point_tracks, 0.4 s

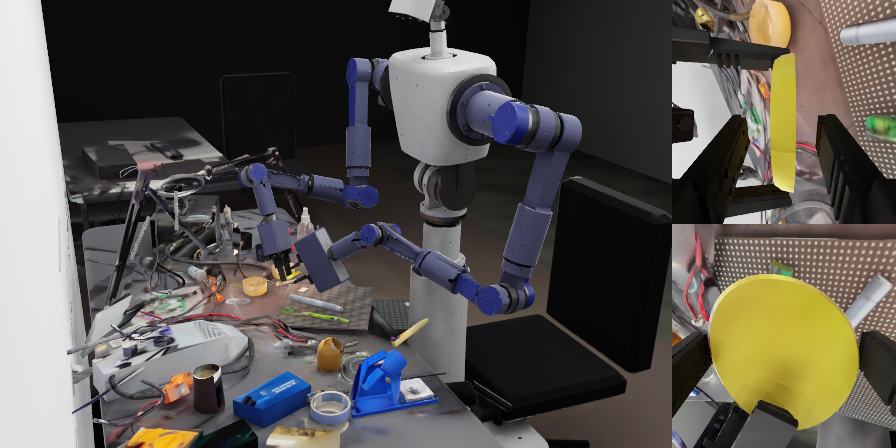R -134 135 1923, 27 96 1, 16 -5 99, 65. L -108 134 1909, -68 38 63, 47 88 -3, 29. Camera 901, 0 -94 -34
0: (273.9, 231.4, 1.922)
1: (282.2, 276.5, 1.881)
2: (289.5, 272.6, 1.965)
10: (325.4, 258.3, 1.834)
11: (299.7, 282.3, 1.908)
12: (291.0, 265.9, 1.910)

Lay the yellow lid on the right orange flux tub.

0: (273.5, 231.5, 1.923)
1: (282.2, 276.3, 1.888)
2: (288.5, 272.9, 1.961)
10: (331.5, 254.7, 1.818)
11: (305.4, 279.1, 1.893)
12: (296.6, 262.5, 1.895)
